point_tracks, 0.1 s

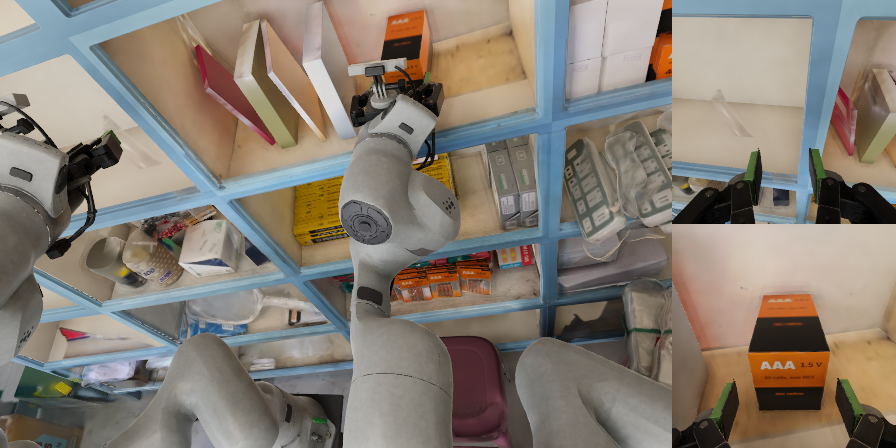R 113 -247 841, 22 -73 65, 93 -4 -36, 87. L -341 -111 691, 1 -53 85, 93 -31 -20, 46. Camera 1006, -33 -51 -79
0: (391.5, 122.1, 0.763)
1: (371.7, 85.3, 0.860)
2: (432.7, 76.5, 0.822)
10: (53.6, 184.7, 0.589)
11: (115.2, 137.6, 0.684)
12: (76.6, 153.4, 0.697)

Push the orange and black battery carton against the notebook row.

0: (391.0, 114.2, 0.767)
1: (372.6, 77.4, 0.864)
2: (433.3, 68.5, 0.823)
10: (53.6, 184.8, 0.589)
11: (114.9, 137.9, 0.684)
12: (76.8, 153.5, 0.697)
